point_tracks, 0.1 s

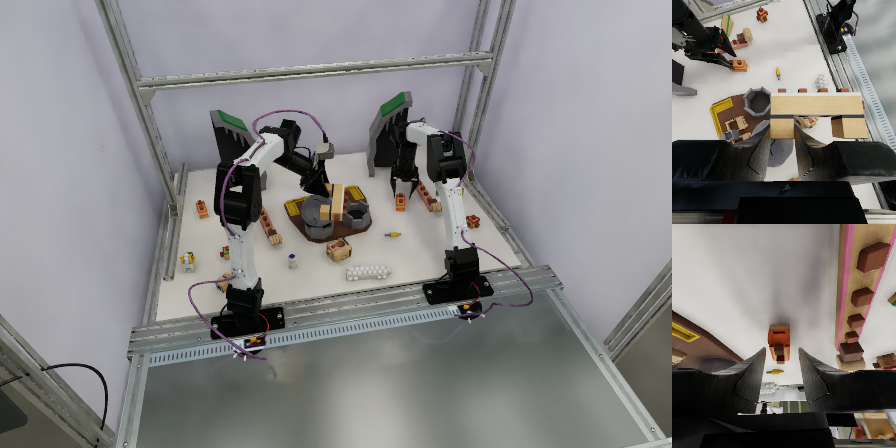R 237 -105 1503, -1 73 69, 99 9 -8, 48. L -25 -104 1255, 86 41 31, -7 70 -71, 31. Camera 999, 0 -73 -69
0: (406.2, 167.3, 1.421)
1: (392.5, 193.9, 1.506)
2: (411.6, 195.5, 1.500)
10: (292.2, 171.6, 1.218)
11: (327.1, 194.9, 1.237)
12: (328.5, 184.0, 1.273)

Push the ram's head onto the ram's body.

0: (406.7, 160.4, 1.387)
1: (389.7, 187.3, 1.471)
2: (410.5, 191.0, 1.464)
10: (295.3, 171.9, 1.196)
11: (330.2, 189.3, 1.247)
12: (330.4, 183.9, 1.257)
